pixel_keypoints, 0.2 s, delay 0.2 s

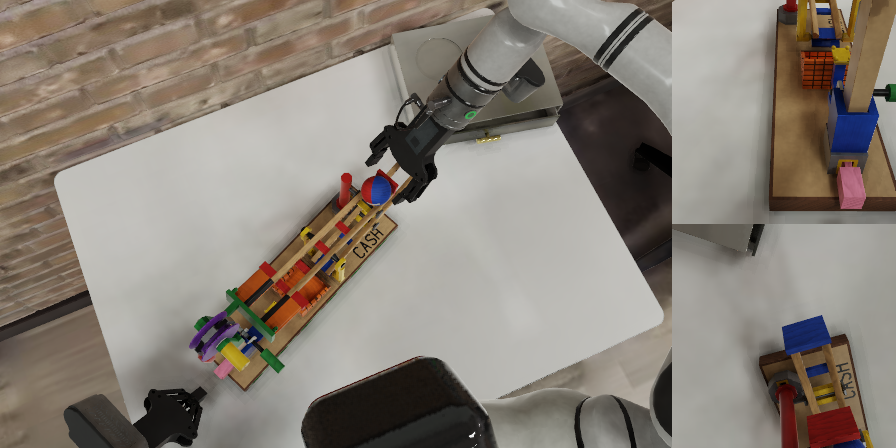R 71 -63 857, -42 49 76, 54 81 -23, 57. L -197 246 916, 50 -31 81, 73 65 -20, 0. Camera 990, 0 -27 -96

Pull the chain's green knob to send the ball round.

R588370529527416525556479527 L301829500368763500359748500
